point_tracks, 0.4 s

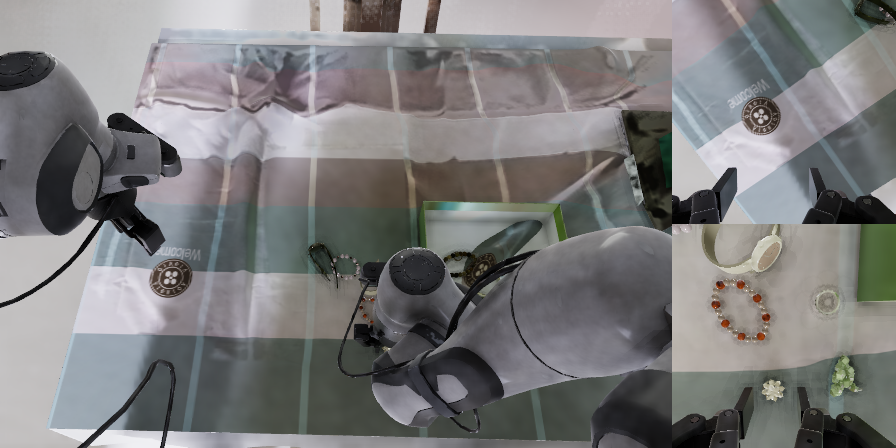R 99 223 947, 0 47 88, 100 2 -1, 40. L -305 20 797, 0 48 88, 80 53 -29, 63. Camera 964, 0 -48 -88
0: (396.6, 326.2, 0.841)
1: (373.3, 345.4, 0.947)
2: (406.3, 346.2, 0.946)
10: (108.3, 195.6, 0.692)
11: (157.1, 251.4, 0.785)
12: (120.1, 222.8, 0.809)

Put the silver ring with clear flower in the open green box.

0: (393.7, 325.9, 0.853)
1: (371.1, 345.1, 0.958)
2: (403.3, 345.9, 0.958)
10: (108.3, 195.5, 0.692)
11: (156.9, 251.2, 0.785)
12: (120.2, 222.8, 0.809)
